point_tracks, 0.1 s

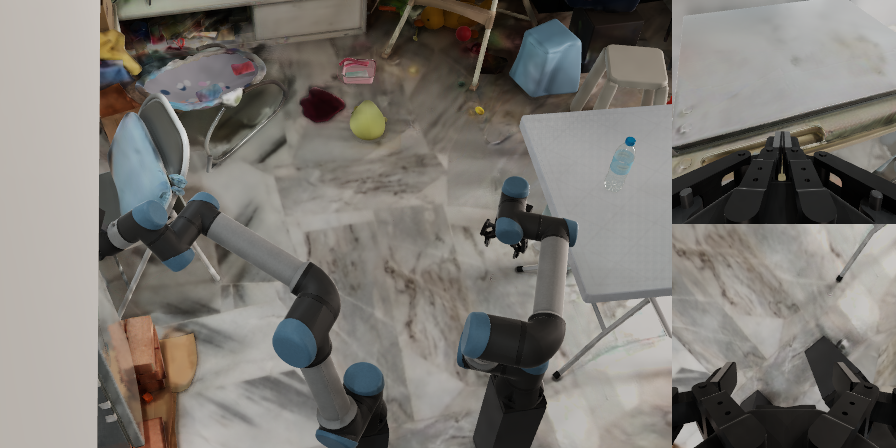R 514 80 2600, 0 64 77, 85 40 -34, 85. L -667 93 2189, -76 41 50, 2 -76 64, 1. Camera 2800, 0 -65 -76
0: (507.2, 224.9, 2.508)
1: (485.9, 242.8, 2.618)
2: (517.0, 256.5, 2.582)
10: (110.0, 241.2, 2.129)
11: (82.1, 256.2, 2.196)
12: (80.4, 262.6, 2.182)

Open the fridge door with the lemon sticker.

0: (507.2, 224.9, 2.508)
1: (485.9, 242.9, 2.618)
2: (517.0, 256.6, 2.583)
10: (104.1, 243.5, 2.143)
11: (76.3, 258.7, 2.208)
12: (74.7, 264.7, 2.196)
